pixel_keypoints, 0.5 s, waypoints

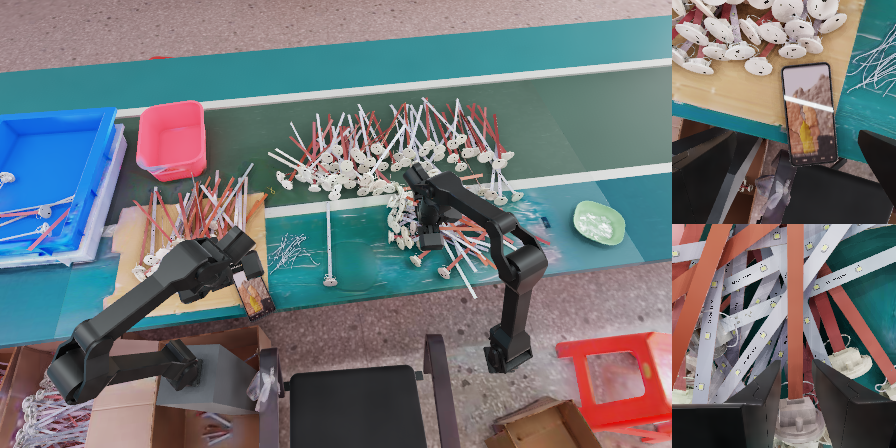R 262 11 1055, 9 40 91, 3 91 -41, 21. L -266 137 869, -9 24 97, 92 -34 17, 85. Camera 976, -1 -50 -87

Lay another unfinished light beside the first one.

R593479502587501498588510506 L381575500414570501370596500
